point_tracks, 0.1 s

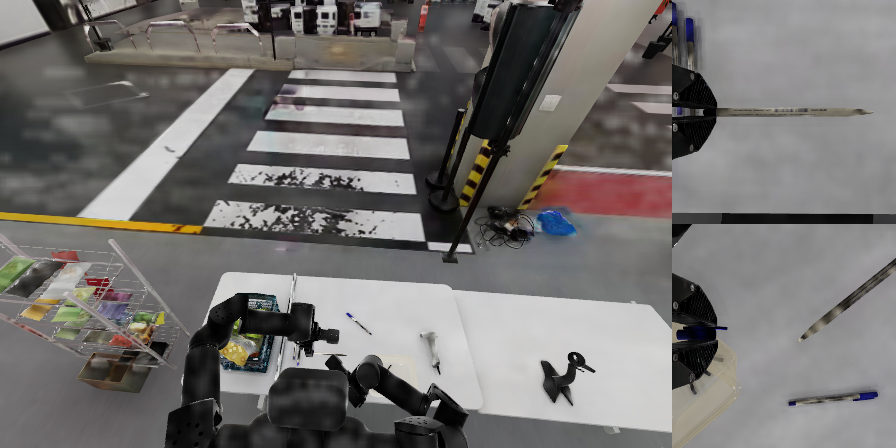R 102 624 1175, 20 27 94, 67 -74 7, 12. L -110 550 1221, 3 70 72, -9 72 -69, 6. Camera 1377, 1 -70 -72
0: (356.7, 381.5, 1.062)
1: (358.0, 377.3, 1.174)
2: (363.1, 371.4, 1.176)
10: (307.8, 340.2, 1.135)
11: (310.0, 354.6, 1.212)
12: (311.0, 348.3, 1.231)

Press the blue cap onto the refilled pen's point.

0: (357.9, 381.8, 1.059)
1: (360.0, 374.6, 1.173)
2: (362.8, 370.5, 1.175)
10: (314.4, 341.7, 1.138)
11: (316.3, 355.3, 1.216)
12: (317.0, 350.5, 1.230)
